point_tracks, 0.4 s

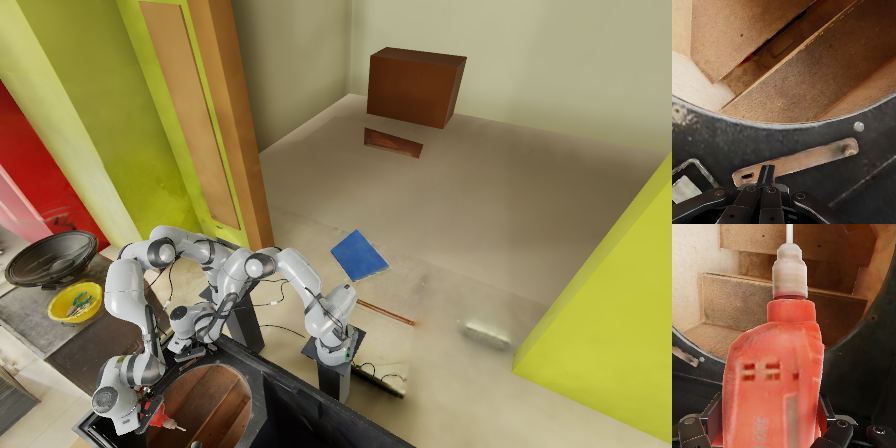R -738 713 1220, -14 55 82, -36 74 -56, 78. L -671 636 1517, -7 77 63, -93 18 -32, 1. Camera 1507, 0 -75 -66
0: (134.1, 405.0, 1.122)
1: (154.6, 394.3, 1.248)
2: (137.0, 421.3, 1.193)
10: (191.4, 342.4, 1.441)
11: (194.7, 356.4, 1.513)
12: (199.2, 355.1, 1.520)

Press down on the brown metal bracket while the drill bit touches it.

0: (139.3, 411.2, 1.129)
1: (148.1, 396.9, 1.246)
2: (141.4, 413.4, 1.222)
10: (191.4, 342.4, 1.441)
11: (194.8, 356.4, 1.513)
12: (199.2, 355.1, 1.520)
